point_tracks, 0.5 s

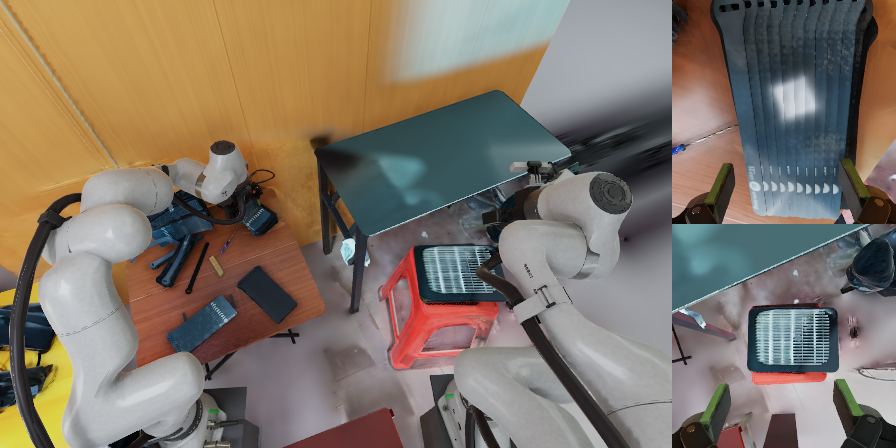R 415 -8 913, -4 12 99, 100 -3 4, 91. L -318 -41 1340, 0 52 85, 64 -66 40, 91. Camera 1140, -1 -57 -82
0: (531.6, 213.8, 0.793)
1: (482.3, 221.6, 0.910)
2: (526.3, 220.1, 0.915)
10: (240.7, 193.3, 1.238)
11: (259.2, 203.1, 1.362)
12: (236.7, 222.8, 1.318)

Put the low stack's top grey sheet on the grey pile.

10: (242.3, 192.4, 1.250)
11: (260.7, 202.1, 1.374)
12: (238.3, 221.6, 1.331)
